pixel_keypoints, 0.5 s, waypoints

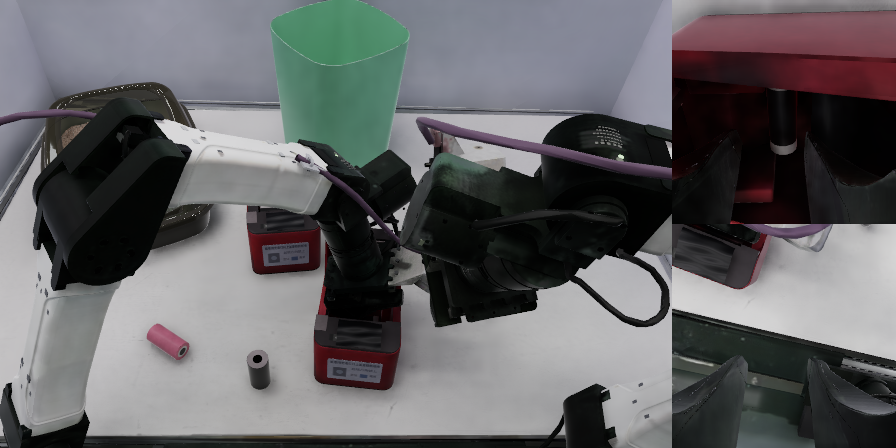R 123 80 575, -15 16 98, 97 -17 17, 40. L 26 117 797, 30 69 66, -14 72 -68, 38. Camera 699, 2 -69 -72

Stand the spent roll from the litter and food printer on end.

R675612498592626497651609500 L488557515511665510515612515
